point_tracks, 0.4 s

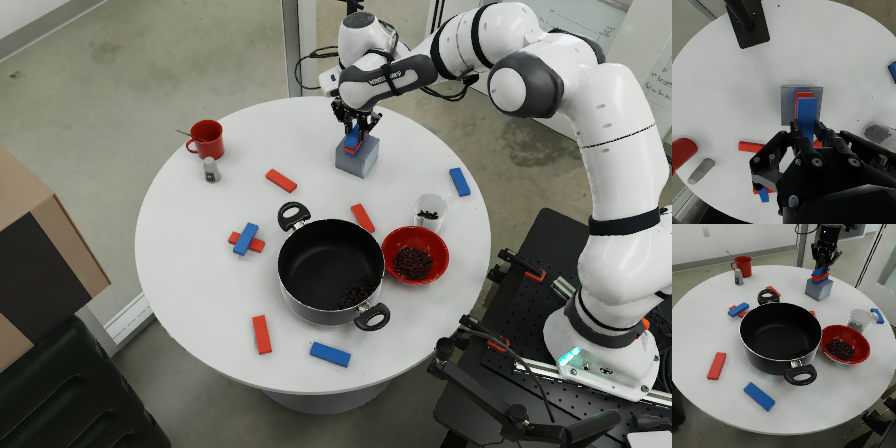R 50 -234 1509, 0 57 82, 88 39 -27, 29. Camera 1243, 1 -57 -82
0: (356.9, 98.4, 1.410)
1: (347.1, 130.0, 1.515)
2: (363.9, 136.5, 1.502)

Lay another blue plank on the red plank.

0: (357.1, 101.5, 1.419)
1: (351.8, 134.3, 1.520)
2: (358.8, 137.1, 1.515)
